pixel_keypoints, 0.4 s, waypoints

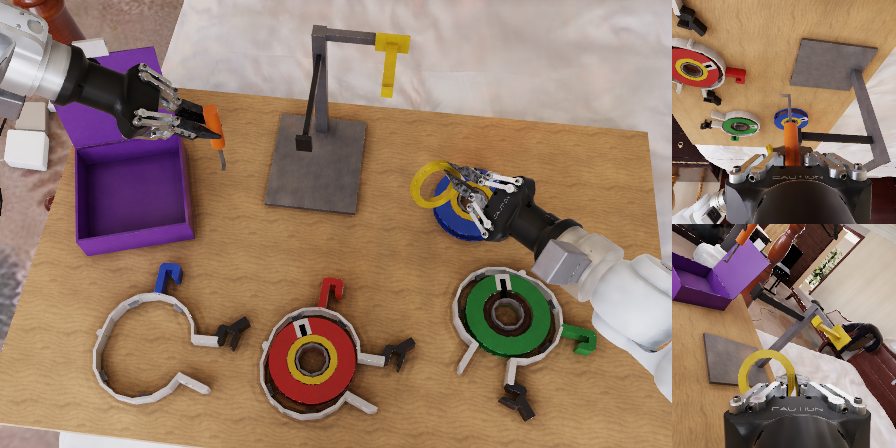R 155 -73 893, -58 -54 61, 45 -84 -31, 10. L -155 -120 839, 79 24 57, -4 -90 44, 17. Camera 1072, 0 -44 -90

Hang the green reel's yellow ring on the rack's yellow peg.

R630465510578360472590347474 L287309500379349496378369504
